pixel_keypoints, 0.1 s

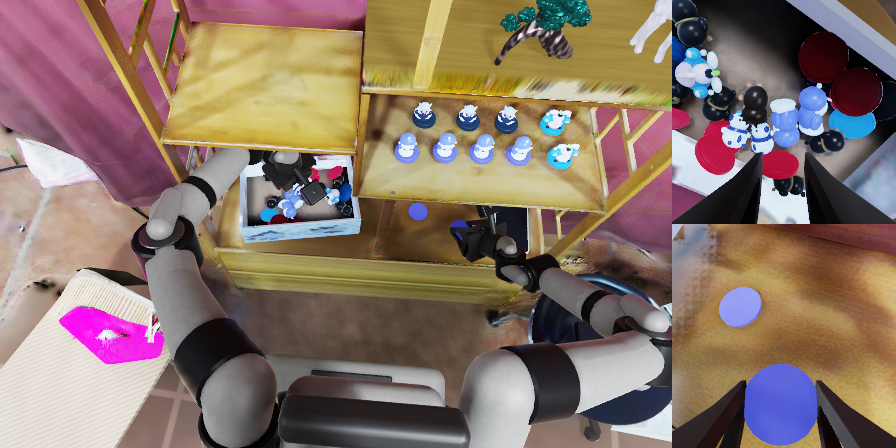R 289 11 1185, -44 -32 84, 89 -31 34, 43. L -95 -87 1167, 4 43 90, -80 56 -23, 26. Camera 1135, 1 -41 -91

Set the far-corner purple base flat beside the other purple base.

R660526506617505511636493506 L452399508451450508464435507
